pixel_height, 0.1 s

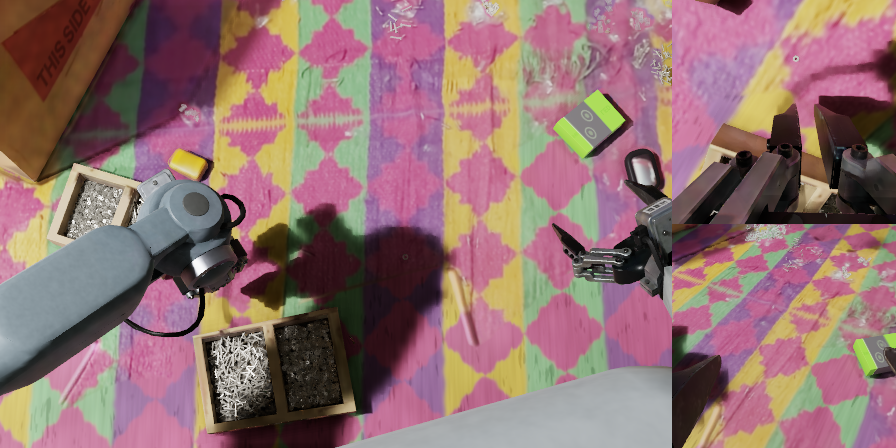R 294 952 284, -41 57 71, 86 -1 51, 101. L -154 1126 224, 0 100 0, 83 0 56, 12. Camera 1183, 0 96 26, 100 0 0

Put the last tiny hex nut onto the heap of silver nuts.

L218280044500498500501
